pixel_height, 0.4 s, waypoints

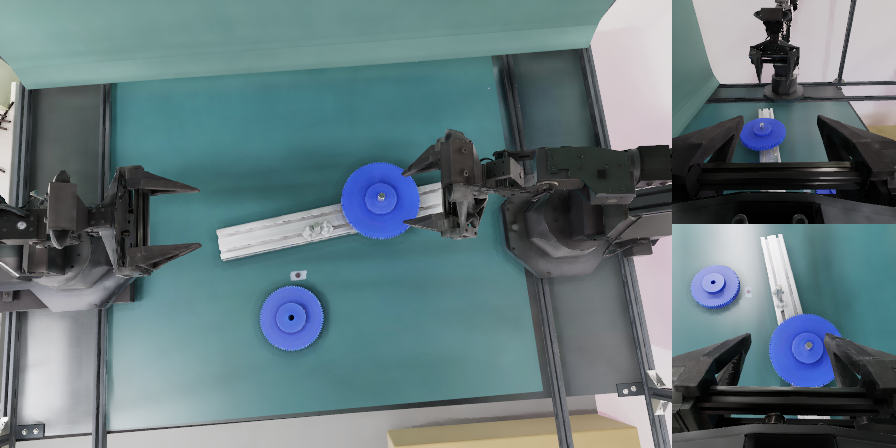R 109 770 208, -76 65 1, 0 -2 100, 74. L -211 683 157, 100 2 8, 8 1 -100, 73. Camera 989, -1 98 21, 100 1 0

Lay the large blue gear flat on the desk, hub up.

R392191178496509448500 L191217306
